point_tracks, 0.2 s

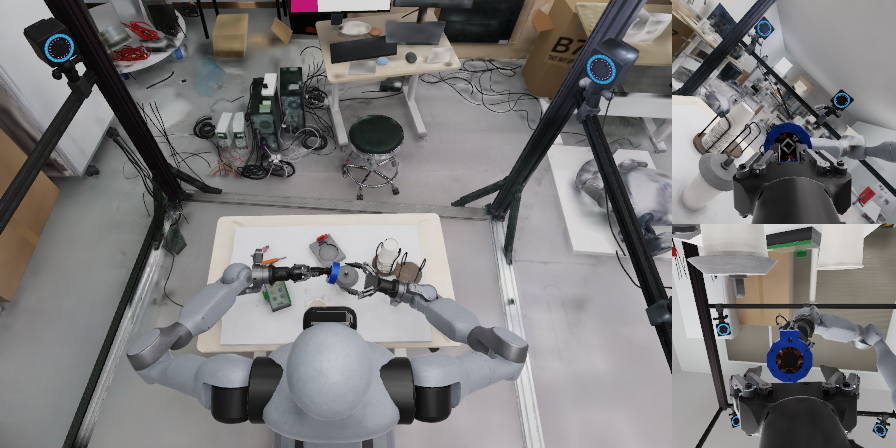R 28 176 1346, -95 -27 -14, -16 83 -53, 89. L -36 160 1342, 100 -6 7, 8 19 -98, 24. Camera 1459, 0 -54 -84
0: (377.0, 284.2, 1.362)
1: (346.4, 261.4, 1.375)
2: (341.7, 290.2, 1.317)
10: (290.0, 273.4, 1.334)
11: (325.7, 273.1, 1.320)
12: (325.0, 269.1, 1.363)

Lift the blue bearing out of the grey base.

0: (376.7, 284.4, 1.364)
1: (346.2, 261.3, 1.377)
2: (341.3, 290.3, 1.319)
10: (289.9, 273.2, 1.332)
11: (325.5, 271.6, 1.330)
12: (325.2, 269.8, 1.349)
